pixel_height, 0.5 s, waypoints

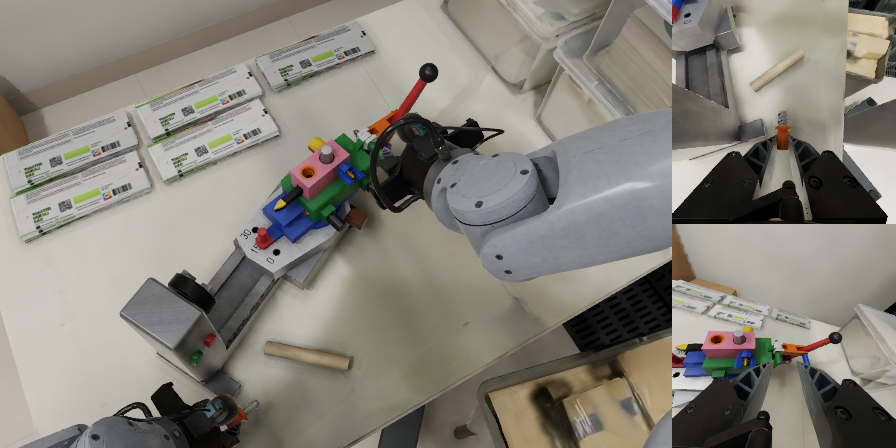R 78 593 419, -28 60 75, 82 -27 51, 29. L -135 762 106, 29 89 35, 65 9 -76, 12. Camera 809, 0 89 46, 100 0 0

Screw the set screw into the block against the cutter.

R398135225497464477501 L251407084517538511488
